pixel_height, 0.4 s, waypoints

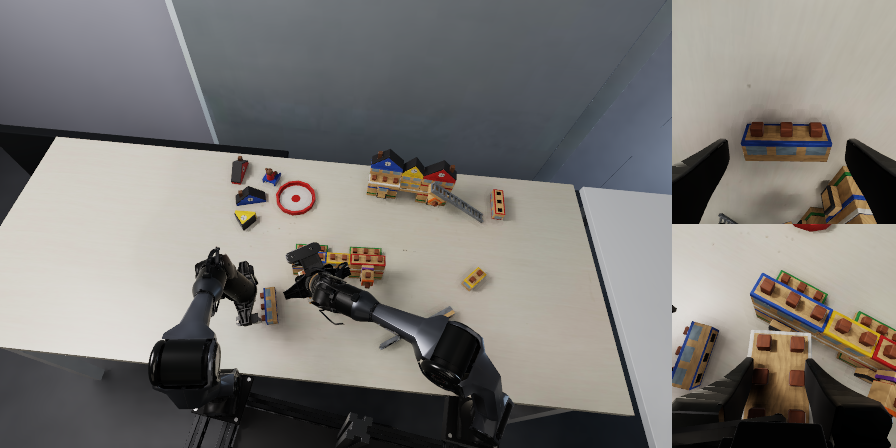R -32 923 394, -14 84 52, 93 -6 36, 45. L -187 990 356, 26 96 4, -17 1 99, 97. Camera 1056, 2 86 51, 100 -3 0

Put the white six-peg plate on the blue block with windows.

R312269160490463501489 L255302064501501500499
